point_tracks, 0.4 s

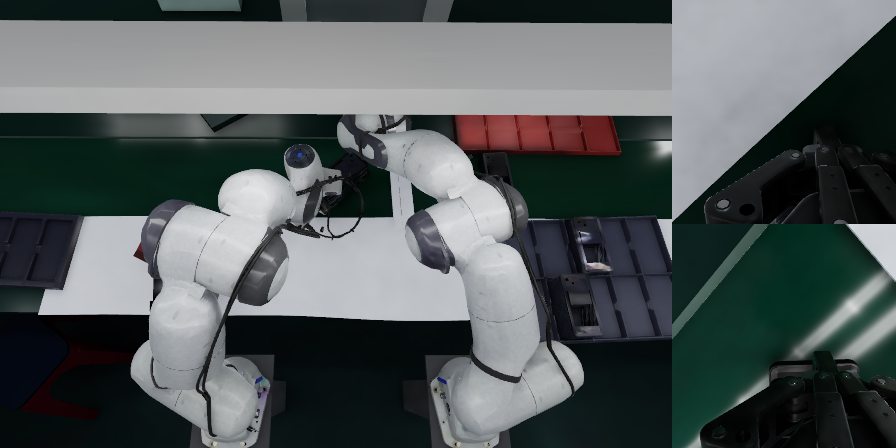R 95 -200 1320, -7 43 90, 69 67 -27, 0. L -60 -55 1265, 7 30 95, -69 -67 26, 1. Camera 1184, 0 -36 -93
0: (371.4, 137.7, 1.212)
1: (363.5, 159.1, 1.323)
2: (368.0, 163.1, 1.317)
10: (311.3, 191.4, 1.151)
11: (313.9, 203.9, 1.268)
12: (318.6, 208.4, 1.262)

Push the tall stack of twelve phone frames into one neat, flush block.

0: (371.5, 135.4, 1.218)
1: (363.5, 156.7, 1.329)
2: (367.9, 160.7, 1.323)
10: (311.1, 192.4, 1.149)
11: (313.6, 204.5, 1.266)
12: (318.2, 208.9, 1.261)
